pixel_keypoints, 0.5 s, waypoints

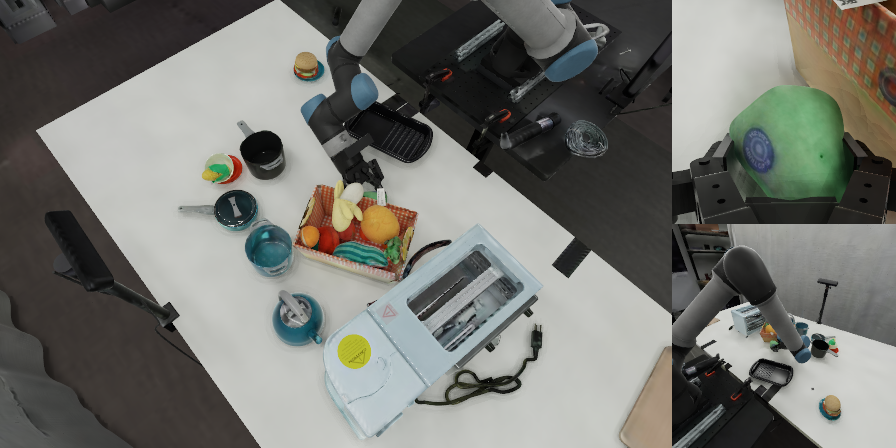R 100 -64 1143, 54 82 17, -70 56 -44, 55. Camera 1018, 0 -45 -89

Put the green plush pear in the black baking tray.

R518355489545410477536420494
